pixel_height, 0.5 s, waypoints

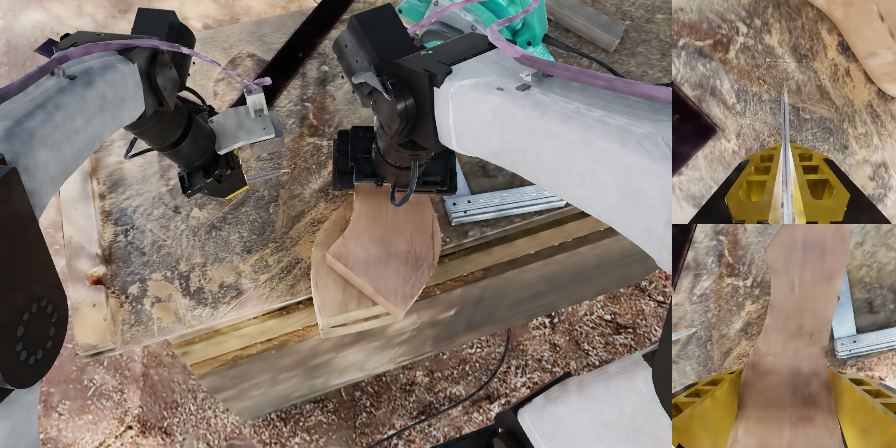R 71 497 338, 0 94 33, 100 0 -1, 81. L -121 546 369, 39 91 12, 32 -1 -95, 6. Camera 595, 1 87 48, 100 -1 0

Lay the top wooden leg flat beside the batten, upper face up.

R393164128500500499459 L183180065501452500494
